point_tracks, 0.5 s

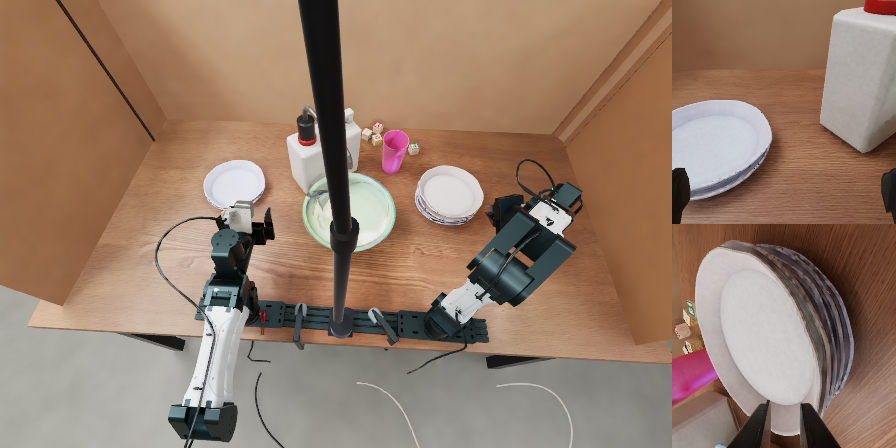R 436 -39 877, -19 -22 96, 16 95 25, 16. L -227 -35 834, 5 -77 64, 100 5 -1, 93. Camera 878, 1 -49 -87
0: (522.3, 218.8, 0.762)
1: (489.5, 204.0, 0.872)
2: (490.0, 216.2, 0.882)
10: (240.9, 247.5, 0.757)
11: (272.7, 212.3, 0.833)
12: (230.7, 210.0, 0.834)

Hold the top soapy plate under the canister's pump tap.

0: (514.0, 227.8, 0.805)
1: (484.6, 212.5, 0.916)
2: (485.0, 224.1, 0.925)
